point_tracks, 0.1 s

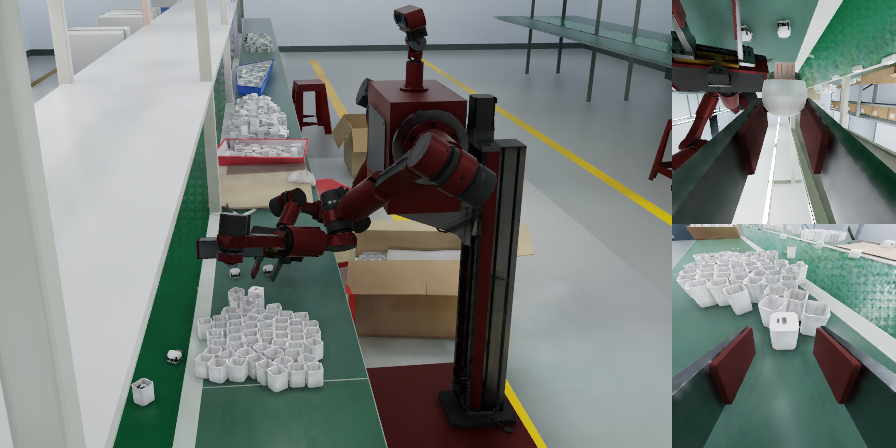R -192 134 1988, -28 72 -63, -95 -11 30, 48. L -262 45 1898, -12 -9 99, -99 4 -12, 26. Base. Camera 868, 0 -94 -34
0: (278.6, 241.1, 2.063)
1: (275.6, 276.2, 1.977)
2: (251.9, 272.9, 1.998)
10: (231.6, 247.5, 1.779)
11: (223.2, 242.1, 1.895)
12: (241.7, 241.4, 1.901)
base: (0.000, 0.000, 0.000)

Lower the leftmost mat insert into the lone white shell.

0: (278.3, 242.2, 2.062)
1: (275.3, 277.4, 1.976)
2: (251.7, 274.1, 1.997)
10: (231.5, 247.6, 1.779)
11: (228.5, 241.9, 1.897)
12: (236.5, 241.6, 1.899)
